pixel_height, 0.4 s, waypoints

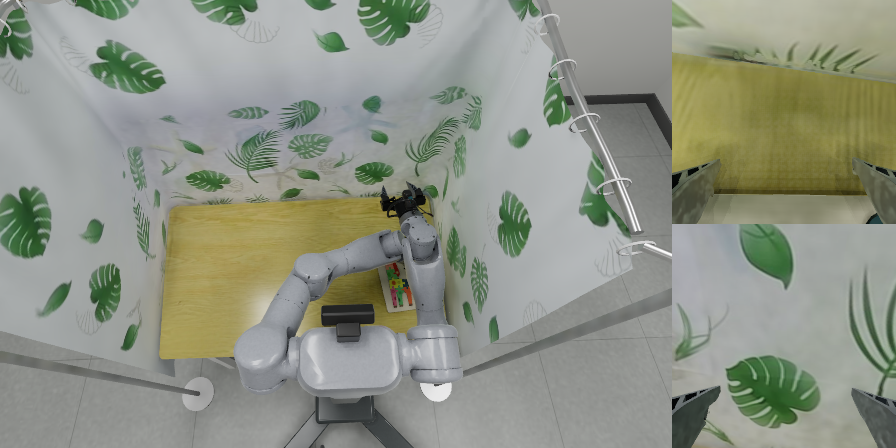R 192 1077 696, -18 25 95, 98 1 19, 78. L 296 1363 528, 52 85 9, 17 0 -99, 78. Camera 1401, -1 89 46, 100 1 0

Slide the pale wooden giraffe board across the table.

L418267021500500500500
